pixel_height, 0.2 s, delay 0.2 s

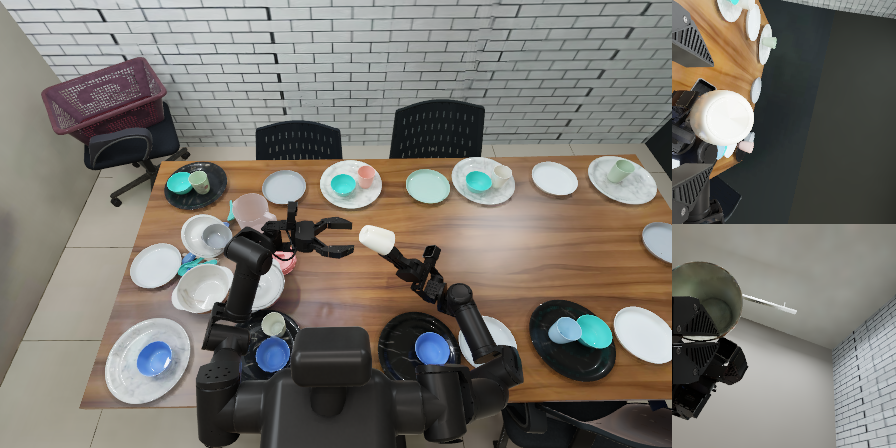R 124 975 556, -72 -62 30, -53 78 32, 6. L 42 917 551, 100 7 2, 3 -22 -97, 89. Camera 1273, -1 84 55, 100 1 0

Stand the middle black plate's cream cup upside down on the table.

R380245298500500500494 L361237354500499500499
